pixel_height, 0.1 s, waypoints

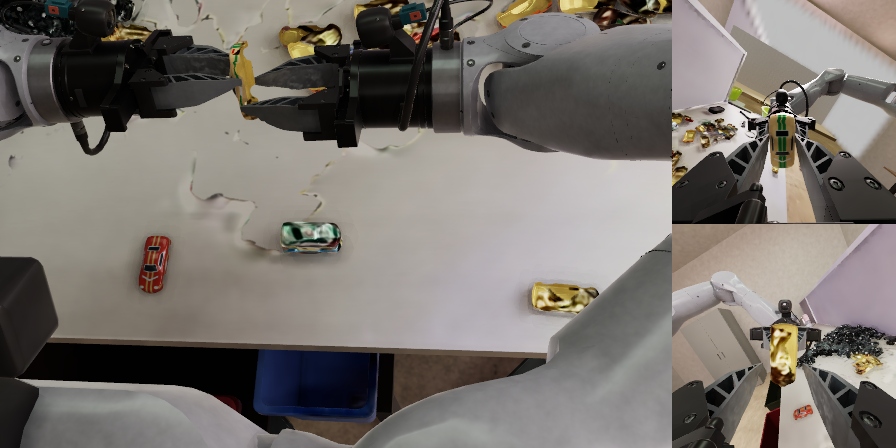R -167 595 383, -100 0 6, 6 47 88, 45. L -186 583 392, 100 0 -8, -7 -47 -88, 29. Camera 864, -15 91 39, 99 16 0

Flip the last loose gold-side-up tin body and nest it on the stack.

R313106256499501500501 L216106248510500527494
